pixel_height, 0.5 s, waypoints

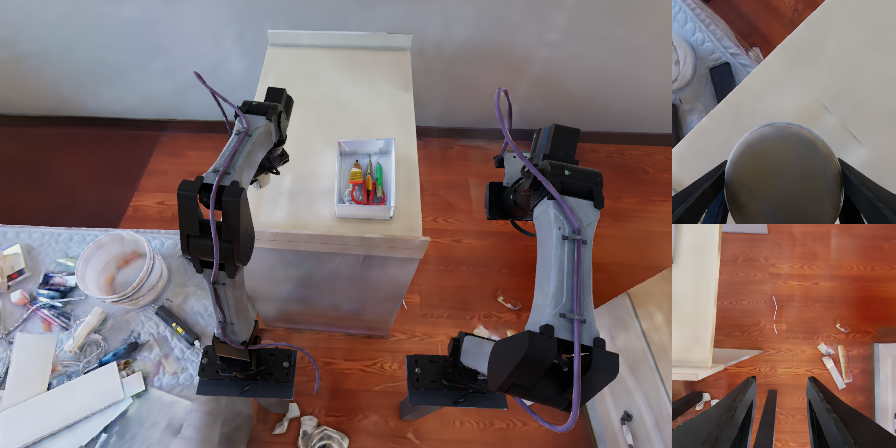R 325 609 425, 3 88 48, 100 -1 -5, 32. L -191 693 588, -35 90 28, 72 7 69, 60. Camera 1071, 0 85 53, 100 0 0

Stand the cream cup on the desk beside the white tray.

R497206463500500499501 L269176363509500499459
